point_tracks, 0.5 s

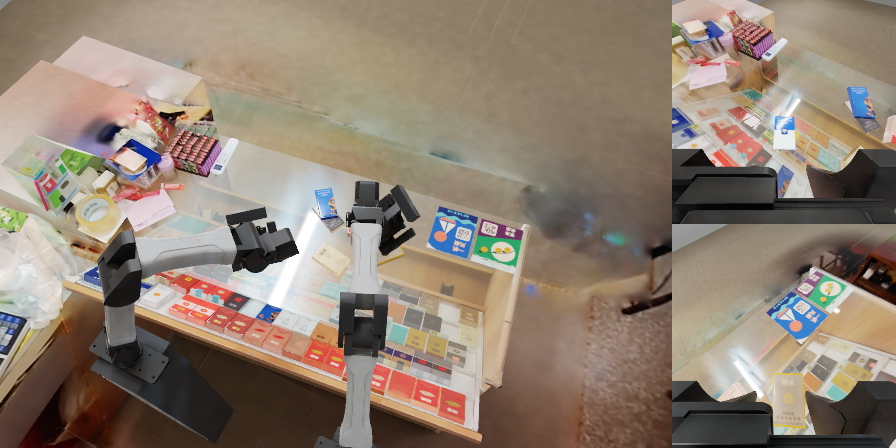R 138 31 1315, 59 7 81, 42 83 -38, 74. L -201 84 1256, -19 -19 96, 96 -22 15, 73. Camera 1223, 0 -52 -86
0: (363.5, 233.2, 1.218)
1: (379.8, 221.1, 1.333)
2: (396.1, 250.6, 1.298)
10: (258.9, 270.1, 1.141)
11: (274.9, 252.7, 1.263)
12: (238.9, 261.0, 1.249)

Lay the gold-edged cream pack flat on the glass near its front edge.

0: (361.2, 238.3, 1.243)
1: (377.8, 228.7, 1.359)
2: (393.4, 257.2, 1.319)
10: (258.8, 270.1, 1.141)
11: (274.6, 252.8, 1.263)
12: (238.8, 261.0, 1.249)
